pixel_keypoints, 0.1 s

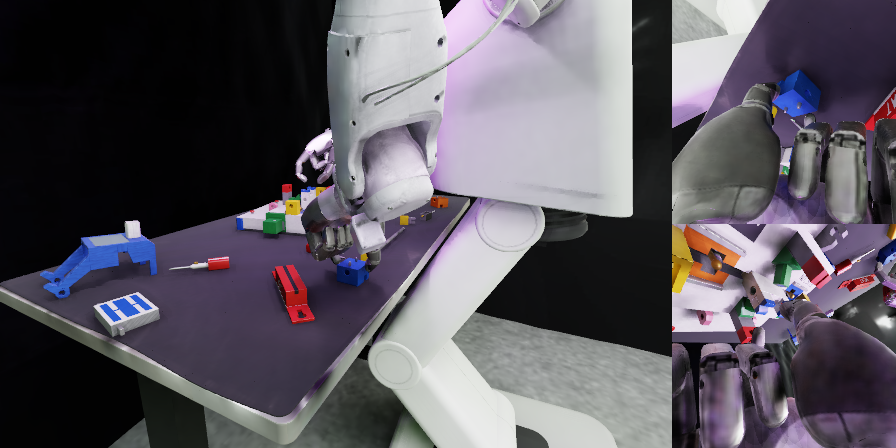R -63 -118 925, -19 95 -23, 94 11 -31, 31, tips -40 -75 199, -36 -112 198, -18 -75 99, 1 -78 90, 19 -87 80. L 25 66 570, 14 87 47, -85 -14 52, 49, tips -49 68 199, -47 127 200, -17 75 101, 3 76 93, 21 82 84. Camera 243, 0 -97 -26

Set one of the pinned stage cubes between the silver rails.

R486375500467433501487435498t500499500i500501500 L506465504496555506535570501t500501500i500499500r500500500
